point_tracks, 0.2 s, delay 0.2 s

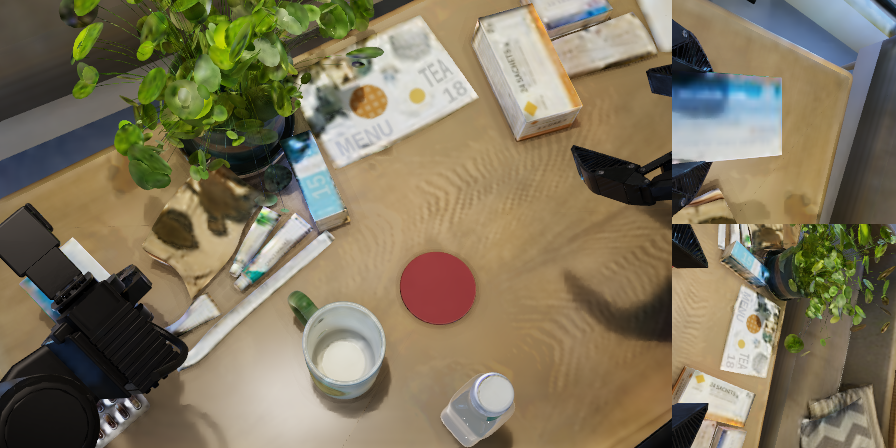R 250 -107 730, -56 -31 77, 71 -66 25, 108. L -262 92 837, -36 1 93, 69 -67 27, 74. Camera 882, 0 -38 -92
0: (721.9, 138.9, 0.638)
1: (558.6, 153.7, 0.714)
2: (643.1, 68.4, 0.746)
10: (102.4, 321.1, 0.725)
11: (126.9, 279.5, 0.850)
12: (59.5, 339.9, 0.824)

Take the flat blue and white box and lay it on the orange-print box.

0: (702.2, 139.0, 0.640)
1: (544.2, 184.9, 0.709)
2: (600.8, 78.8, 0.747)
10: (137.2, 332.0, 0.693)
11: (176.5, 288.0, 0.817)
12: (99.5, 326.5, 0.801)
